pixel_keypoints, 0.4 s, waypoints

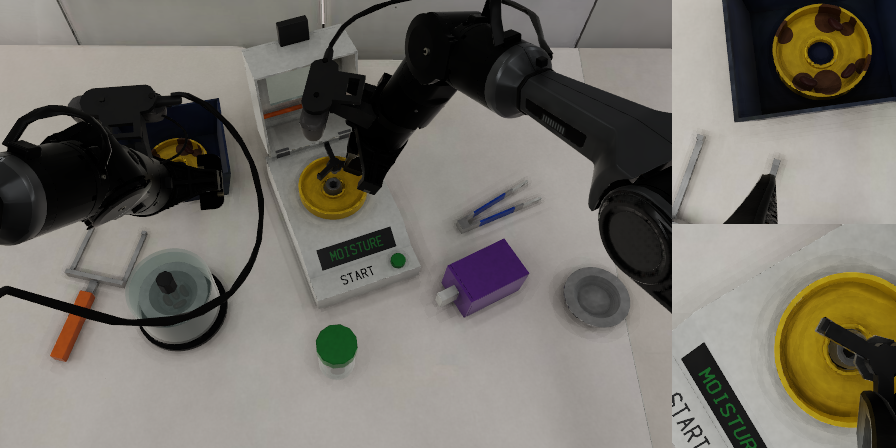R 22 -71 725, -34 40 85, 18 -86 48, 6. L -191 -39 683, -4 -1 100, 100 -8 4, 96. Camera 713, 0 -49 -87

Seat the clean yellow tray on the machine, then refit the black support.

R558336520515429520517408516 L293433493381433494269448495
